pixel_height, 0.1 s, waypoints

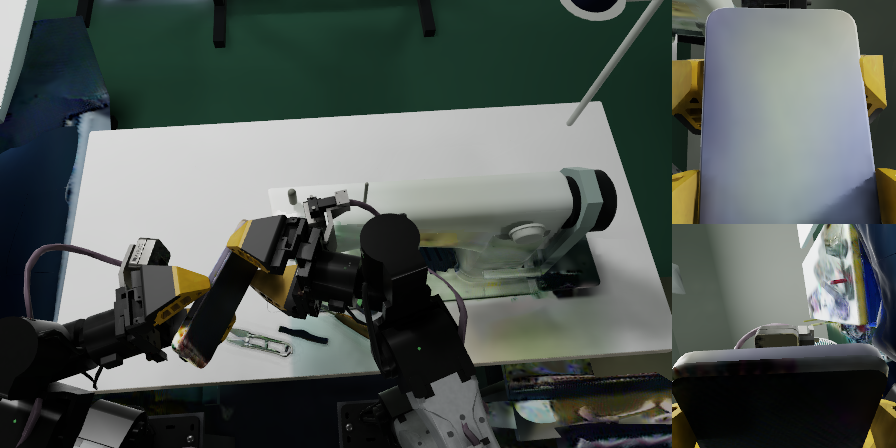R -102 553 199, -96 13 23, 9 98 -16, 80. L -137 547 148, 95 -8 30, -13 -98 15, 81. Camera 885, 0 91 41, 100 0 0

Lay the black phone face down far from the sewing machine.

R249262330500501499514 L213304338500499500479
